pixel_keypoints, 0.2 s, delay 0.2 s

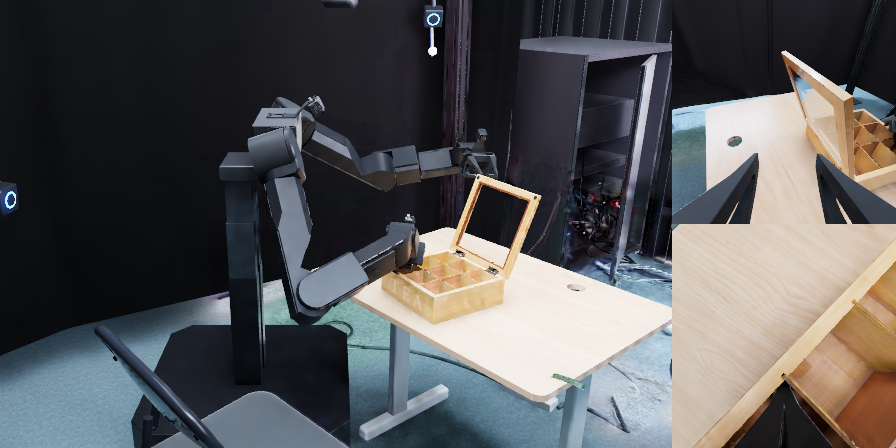R 192 119 1792, 17 55 82, 96 10 -26, 0. L 444 -143 1934, 21 49 -85, -97 4 -22, 45. Base. Camera 785, 0 -94 -34

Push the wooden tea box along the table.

R562523526564558523571559522 L635404501643429502660429501
